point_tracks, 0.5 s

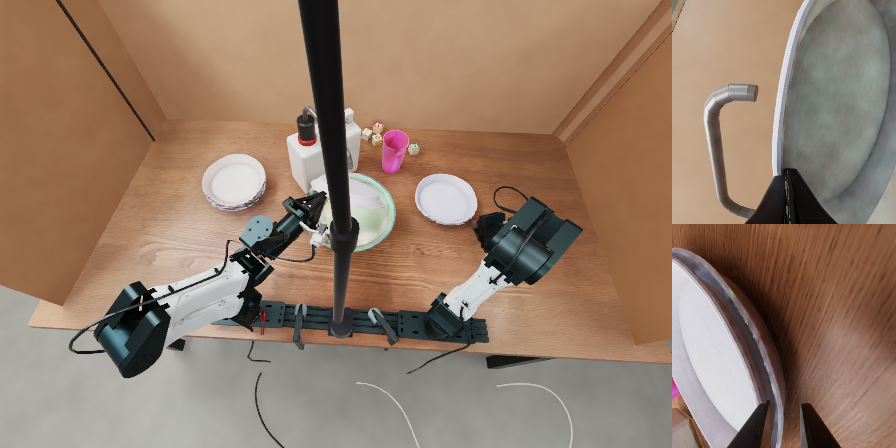R 433 4 958, -20 -22 96, 17 95 25, 16. L -34 -68 757, 68 -69 25, 18 49 86, 3. Camera 878, 1 -49 -87
0: (503.6, 235.0, 0.843)
1: (475.7, 219.8, 0.953)
2: (476.3, 230.9, 0.962)
10: (287.1, 230.4, 0.726)
11: (323.3, 198.7, 0.766)
12: (321.2, 193.5, 0.747)

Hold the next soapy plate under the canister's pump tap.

0: (492.4, 229.0, 0.852)
1: (463.3, 215.5, 0.961)
2: (464.8, 226.3, 0.971)
10: (262.1, 226.2, 0.721)
11: (299.0, 193.2, 0.758)
12: (296.0, 188.2, 0.741)
